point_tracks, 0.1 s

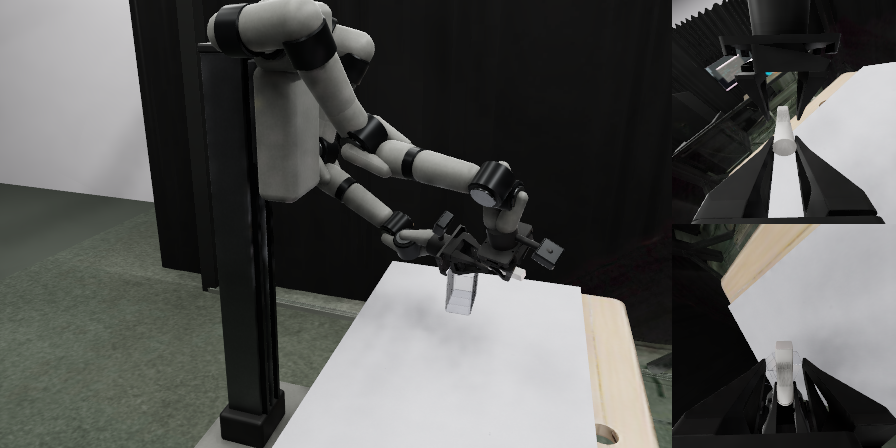R 352 89 1115, 34 66 66, -61 70 -38, 44. L 317 83 1158, 72 30 -62, -61 70 -37, 24. Base. Camera 644, 0 -94 -34
0: (502.1, 229.2, 1.035)
1: (518.5, 256.9, 1.127)
2: (502.8, 280.1, 1.103)
10: (439.2, 245.0, 1.233)
11: (481.6, 271.5, 1.150)
12: (492.4, 256.1, 1.167)
base: (0.000, 0.000, 0.000)

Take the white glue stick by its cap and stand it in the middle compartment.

0: (503.5, 225.2, 1.030)
1: (520.6, 252.3, 1.122)
2: (504.8, 276.1, 1.098)
10: (437.4, 243.1, 1.237)
11: (479.5, 269.2, 1.154)
12: (490.0, 254.8, 1.169)
